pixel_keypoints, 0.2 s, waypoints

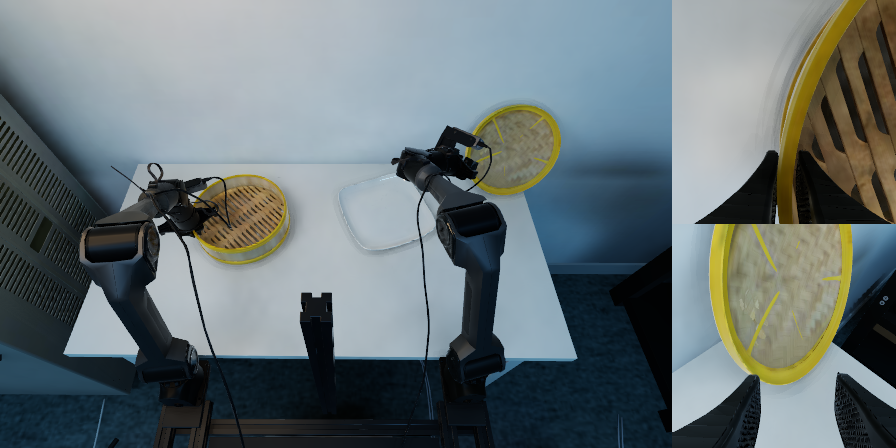R 335 -158 998, 76 -12 63, 60 50 -63, 41. L -374 19 1030, -7 39 92, 92 -33 21, 9. Camera 920, -1 -55 -83

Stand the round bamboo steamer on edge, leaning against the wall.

R601410500619401502640417498 L339466460356482470348485472
